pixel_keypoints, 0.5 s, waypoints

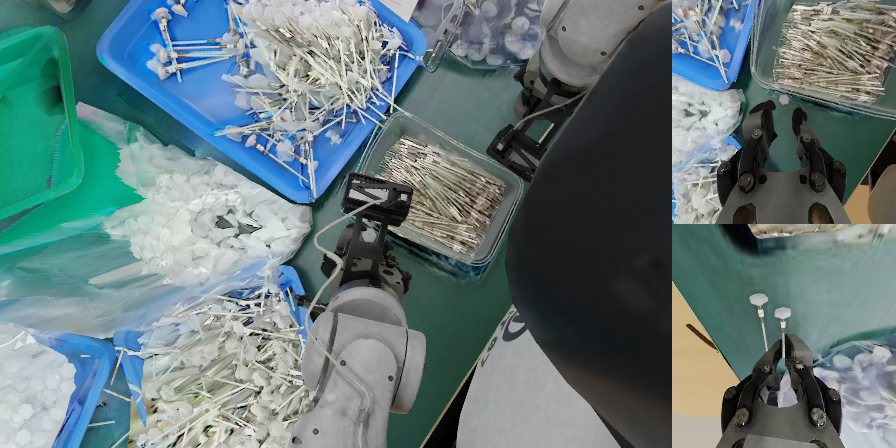R 247 -139 1110, -4 25 97, -81 -57 11, 3. L 37 29 1049, 5 -40 92, 97 22 4, 22. Camera 1078, 0 -19 -98

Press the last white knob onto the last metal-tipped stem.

R731262479712333482692312482 L531588532552526529513513529
